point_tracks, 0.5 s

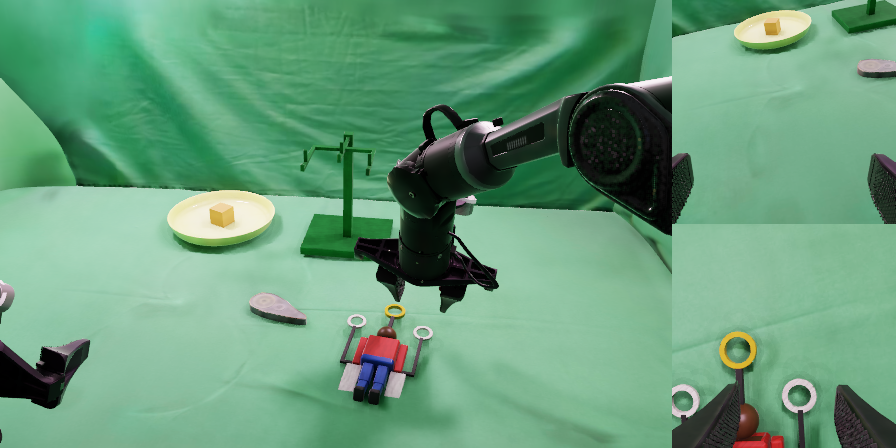R 108 87 764, 9 61 79, 94 22 -27, 50. L -306 112 624, 24 -14 96, 94 28 -19, 100. Camera 511, 0 -88 -47
0: (425.0, 236.9, 0.669)
1: (395.1, 286.8, 0.774)
2: (450.2, 300.7, 0.755)
10: (-68.6, 380.1, 0.508)
11: (85.3, 353.4, 0.612)
12: (-14.2, 316.1, 0.635)

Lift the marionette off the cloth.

0: (397.0, 238.6, 0.707)
1: (381.1, 285.2, 0.813)
2: (425.6, 298.8, 0.791)
